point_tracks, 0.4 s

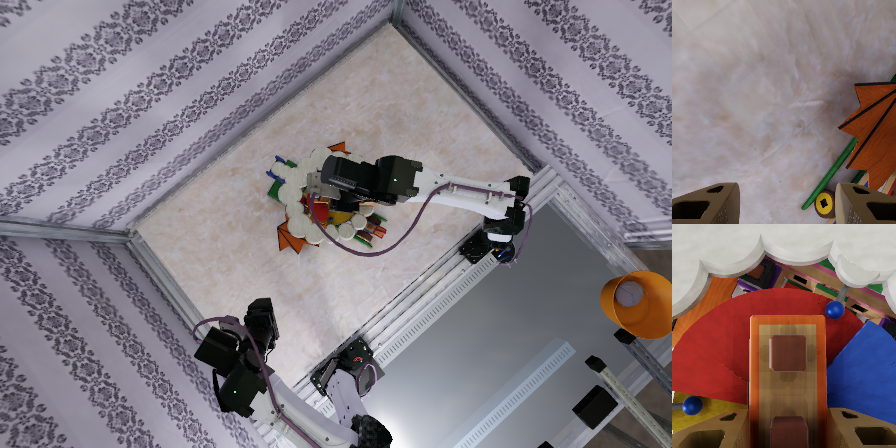R -8 -71 755, -46 7 88, 5 -99 11, 31. L -171 219 752, 4 -35 93, -12 -93 -35, 41. Camera 950, -1 -11 -99
0: (357.5, 188.0, 0.649)
1: (332.2, 206.2, 0.752)
2: (333.3, 186.5, 0.757)
10: (255.1, 344.6, 0.640)
11: (266.4, 299.8, 0.741)
12: (271.3, 319.8, 0.762)

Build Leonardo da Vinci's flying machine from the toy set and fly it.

0: (358.0, 190.8, 0.677)
1: (338.1, 203.5, 0.787)
2: (338.5, 196.1, 0.789)
10: (255.1, 344.5, 0.640)
11: (266.5, 299.7, 0.741)
12: (271.4, 319.8, 0.763)
